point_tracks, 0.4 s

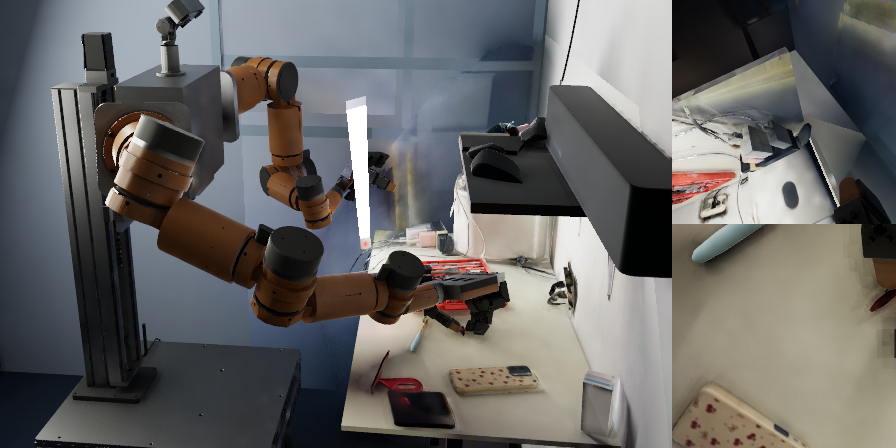R 307 243 1809, 9 94 33, -99 10 -1, 19, tips -95 -81 141, -86 -99 141, -60 -113 139, -38 -91 41, -19 -109 34. L 158 -121 2445, 93 37 1, 1 -5 100, 151, tips -94 46 167, -183 207 116, -159 231 111, -37 91 43, -19 109 34. Camera 857, 0 -94 -34
0: (466.5, 281.1, 1.770)
1: (476.5, 327.6, 1.810)
2: (459.9, 329.3, 1.809)
3: (-0.095, -0.081, 0.141)
4: (-0.086, -0.099, 0.141)
5: (-0.060, -0.113, 0.139)
6: (-0.038, -0.091, 0.041)
7: (-0.019, -0.109, 0.034)
10: (351.0, 171.2, 2.443)
11: (384.9, 185.6, 2.530)
12: (388.1, 185.5, 2.360)
13: (-0.094, 0.046, 0.167)
14: (-0.183, 0.207, 0.116)
15: (-0.159, 0.231, 0.111)
16: (-0.037, 0.091, 0.043)
17: (-0.019, 0.109, 0.034)

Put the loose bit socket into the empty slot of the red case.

0: (467.7, 279.4, 1.768)
1: (480.0, 325.7, 1.808)
2: (458.9, 327.9, 1.807)
3: (-0.095, -0.079, 0.143)
4: (-0.091, -0.107, 0.147)
5: (-0.067, -0.125, 0.144)
14: (-0.183, 0.207, 0.115)
16: (-0.037, 0.091, 0.042)
